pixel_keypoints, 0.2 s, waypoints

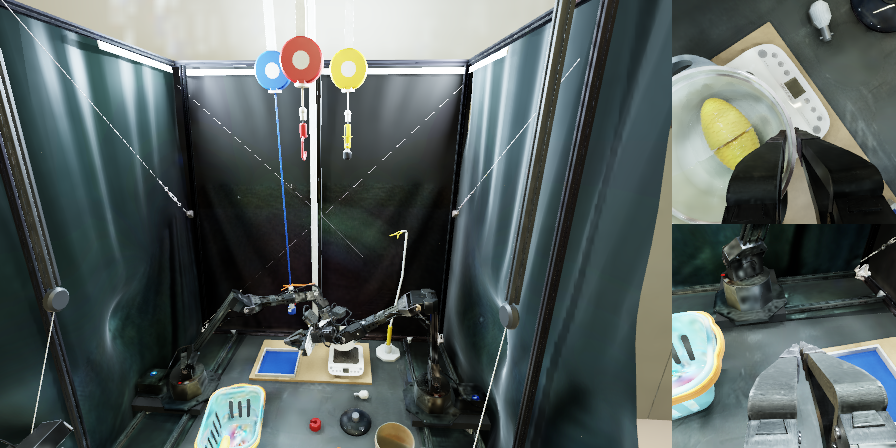R -188 450 1237, -96 14 24, 20 -29 94, 0. L 2 509 1396, 43 90 -8, -56 20 -80, 3. Camera 1026, 1 -96 -28

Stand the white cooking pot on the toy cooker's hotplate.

L491636501502675504503673497
